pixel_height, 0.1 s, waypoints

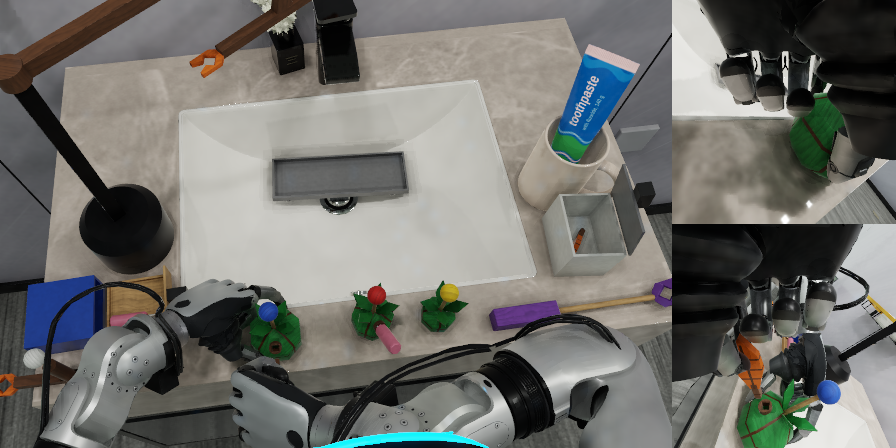R -60 580 97, -7 83 55, 99 1 11, 5, tips -6 -88 145, -9 -109 143, 6 -80 107, 19 -83 99, 33 -86 91. L -78 647 177, 60 77 -21, 32 0 95, 54, tips -10 59 148, -12 129 145, 7 78 106, 19 80 98, 33 85 91. Camera 669, 0 90 44, 100 0 0

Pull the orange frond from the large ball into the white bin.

R275394091500500501495 L269332023500501500486t500500500
